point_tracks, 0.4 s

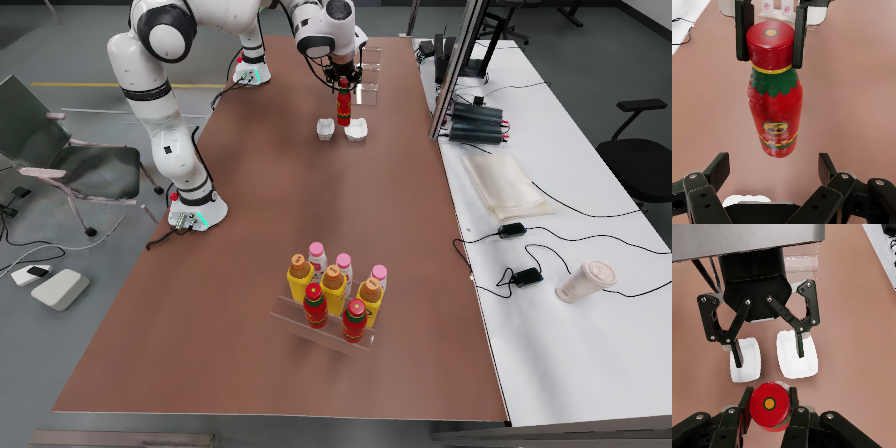R 33 -544 1139, 8 7 99, 99 12 -9, 36. L 33 -550 1239, 0 99 16, -100 0 0, 81. Camera 930, 0 -59 -80
0: (342.7, 64.7, 1.020)
1: (337.3, 83.1, 1.141)
2: (351.6, 84.2, 1.137)
10: (344.0, 63.0, 1.220)
11: (331.8, 93.5, 1.239)
12: (355.9, 93.6, 1.239)

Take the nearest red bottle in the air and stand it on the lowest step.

0: (342.7, 64.7, 1.020)
1: (341.9, 83.4, 1.140)
2: (347.0, 83.8, 1.138)
10: (343.9, 67.7, 1.195)
11: (331.5, 98.8, 1.214)
12: (356.1, 98.9, 1.214)
